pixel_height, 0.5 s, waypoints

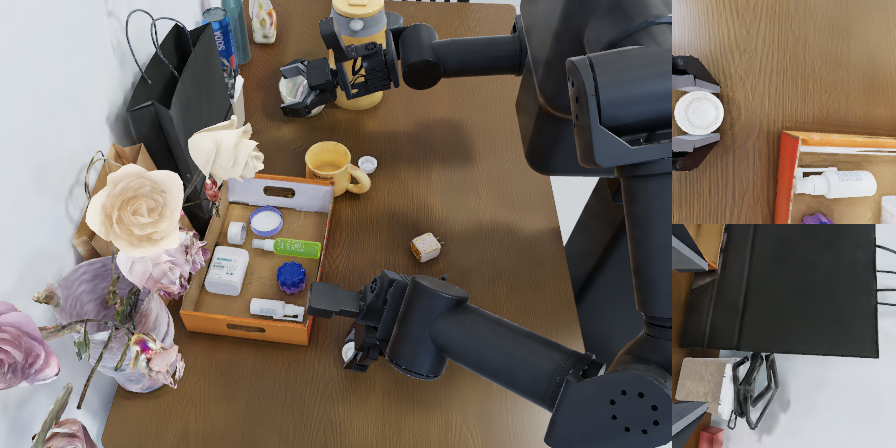R -132 782 951, -97 25 -6, -7 -2 100, 107. L 20 925 442, -34 94 2, 6 0 100, 40. Camera 950, -1 79 61, 100 1 0

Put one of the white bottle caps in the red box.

L359321108500502500480
